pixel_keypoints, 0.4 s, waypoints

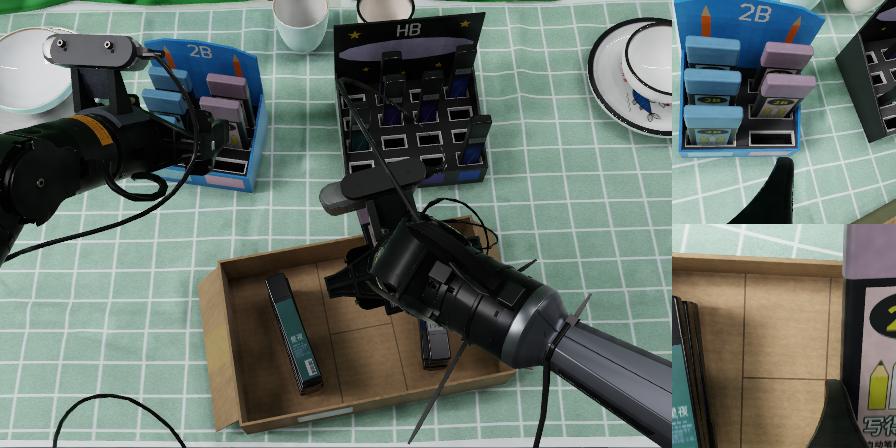R 62 45 750, 1 9 100, 97 -26 2, 45. L -148 -89 699, 34 -25 91, 94 11 -33, 80. Camera 851, -1 -39 -92

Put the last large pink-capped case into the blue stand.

R606507464597437459617426450 L382308446513286435418353463
